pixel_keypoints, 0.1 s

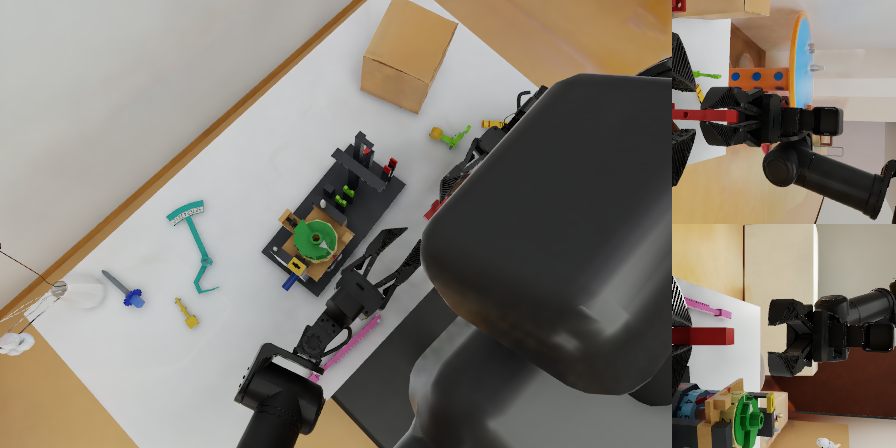R 208 -40 890, -70 72 -1, -71 -69 13, 12. L 132 25 834, 68 -68 29, 73 66 -15, 28. Camera 1049, 0 -20 -98

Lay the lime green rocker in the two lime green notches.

R653402500613474501606464500 L541576518597522515574491515
